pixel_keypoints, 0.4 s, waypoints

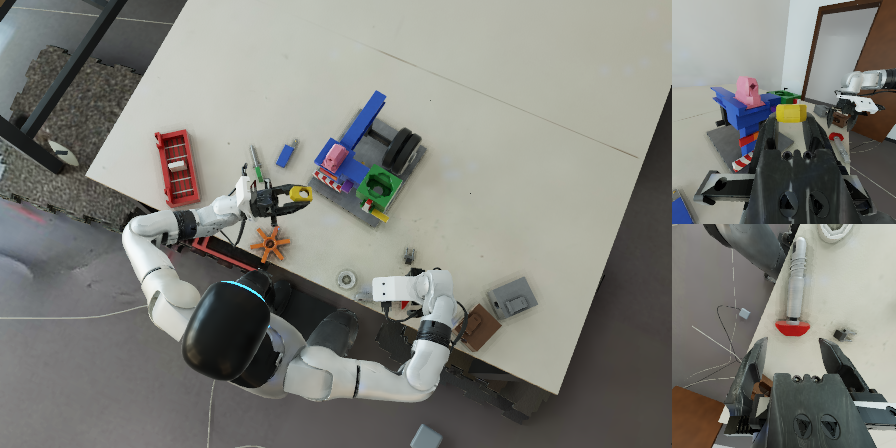R 162 157 1342, -20 23 95, -1 -97 23, 68. L -67 -58 1264, 97 -19 -17, 11 92 -37, 29. Camera 1398, 0 -23 -97

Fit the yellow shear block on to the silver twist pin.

R587600530569640528569578527 L414475500468464504468452496
